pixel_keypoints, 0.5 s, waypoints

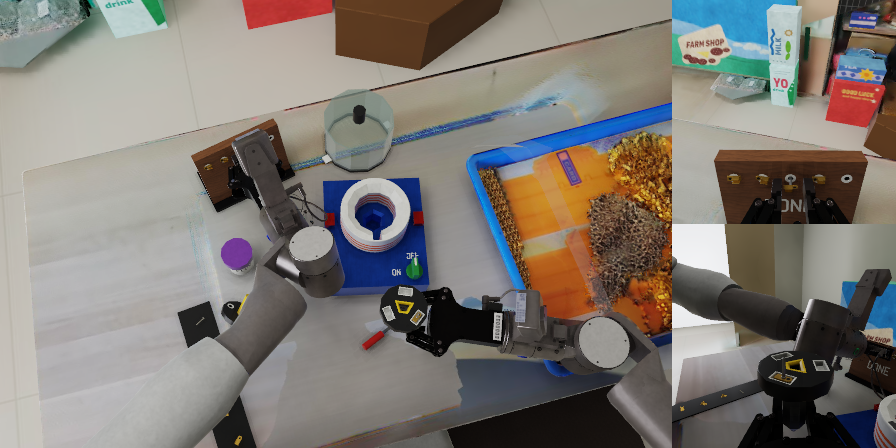R 84 123 834, -99 -14 5, 15 -92 37, 20. L -146 -105 992, -43 -62 65, 88 -45 16, 20. Camera 985, 0 -36 -93

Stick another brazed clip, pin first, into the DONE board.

R651656500561647505564625496 L438481512416406505405414508
